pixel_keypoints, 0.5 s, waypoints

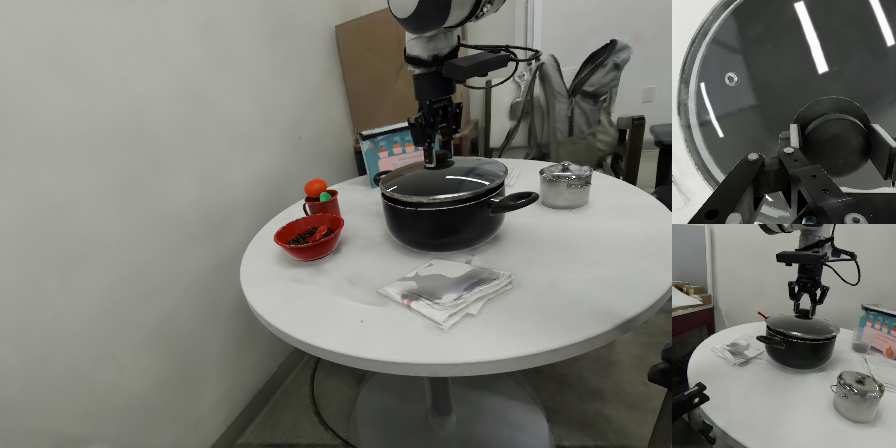R 206 -132 648, 20 89 40, -79 39 -48, 47. Camera 345, -21 -89 -40

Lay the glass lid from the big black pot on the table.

R637249430644352422636357450
